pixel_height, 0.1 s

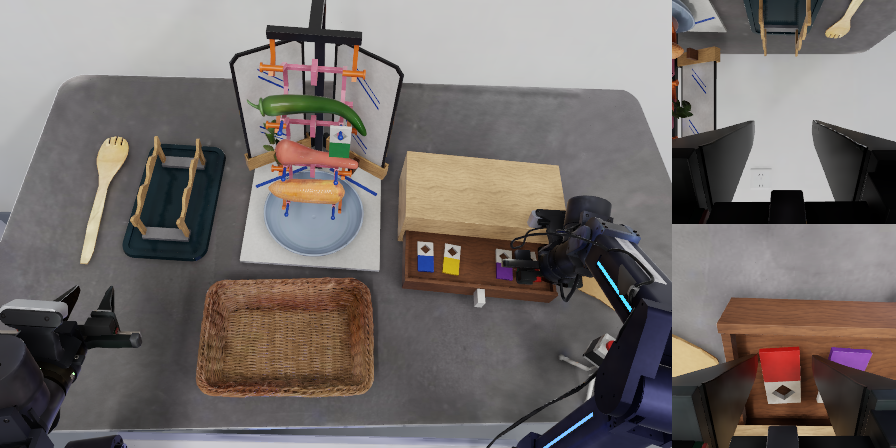R 398 814 341, 1 98 21, -100 -1 6, 42. L -299 611 221, 0 42 91, -100 0 0, 39. Camera 860, 3 88 48, 100 -4 0

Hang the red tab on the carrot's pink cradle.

R532277042500500500458 L092294248500500500501
